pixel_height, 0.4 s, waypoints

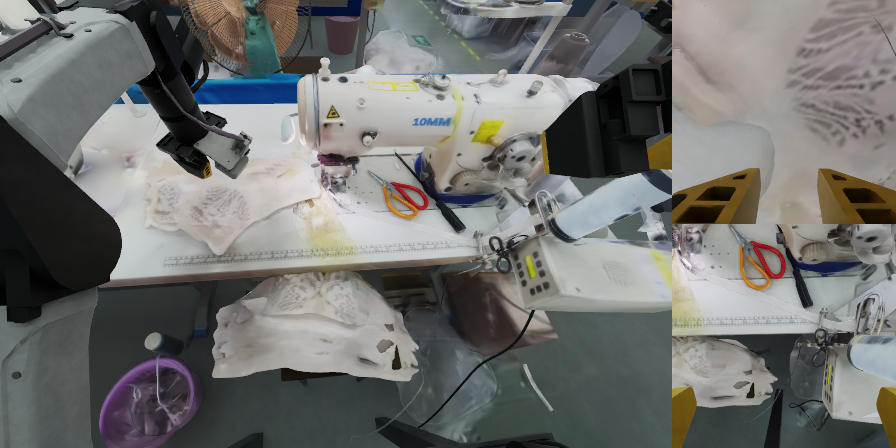R 250 145 177, -4 87 48, 100 0 7, 94. L -227 364 376, 0 99 14, -43 13 -90, 28. Camera 459, 4 83 55, 100 -5 0

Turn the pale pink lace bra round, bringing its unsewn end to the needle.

R608156314 L185153149506500500501
